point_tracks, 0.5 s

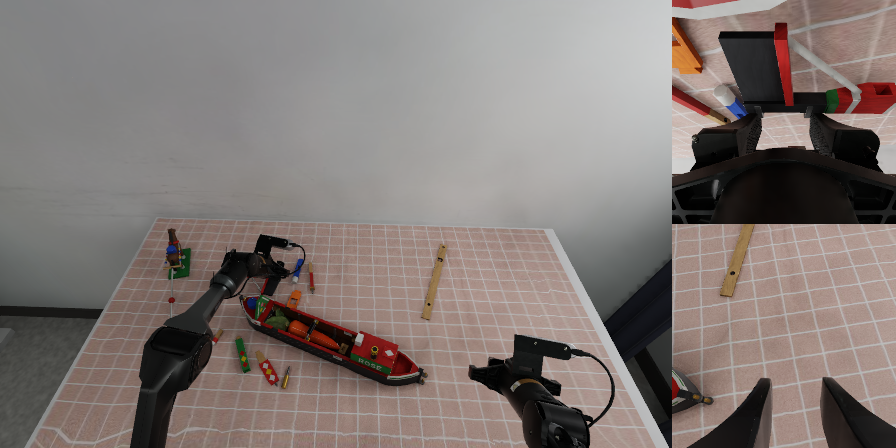R 316 270 683, 14 4 99, 98 13 -14, 26. L -186 133 1058, 18 19 97, -96 -20 21, 47. Camera 890, 0 -70 -71
0: (524.6, 391.7, 0.565)
1: (488.1, 362.5, 0.687)
2: (513.0, 367.1, 0.680)
10: (257.6, 265.9, 0.942)
11: (263.1, 266.3, 1.065)
12: (283.7, 271.4, 1.051)

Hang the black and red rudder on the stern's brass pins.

0: (524.6, 391.6, 0.565)
1: (488.0, 362.4, 0.687)
2: (513.2, 366.9, 0.680)
10: (257.2, 264.5, 0.937)
11: (269.3, 266.3, 1.056)
12: (276.3, 268.0, 1.051)
